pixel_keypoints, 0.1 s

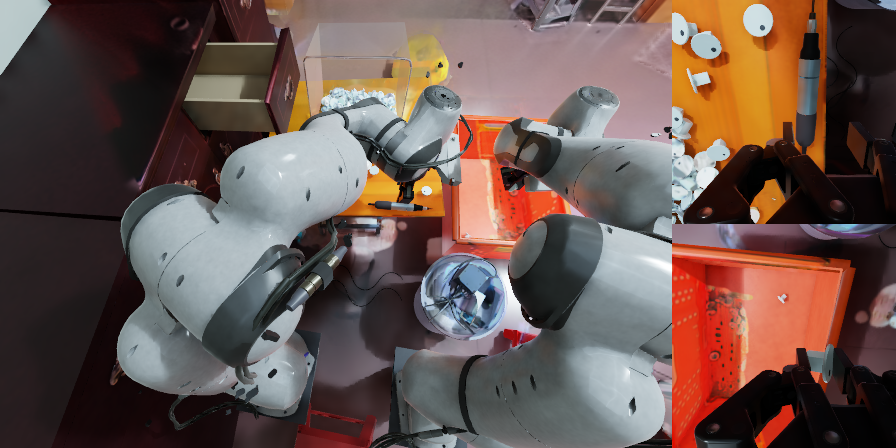R 522 -112 855, 10 36 93, -99 2 10, 27. L 185 -92 820, 0 37 93, -11 92 -37, 53. Camera 845, -7 -38 -92

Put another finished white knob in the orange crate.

R719405516698440515691440511 L575420513565469513565441509
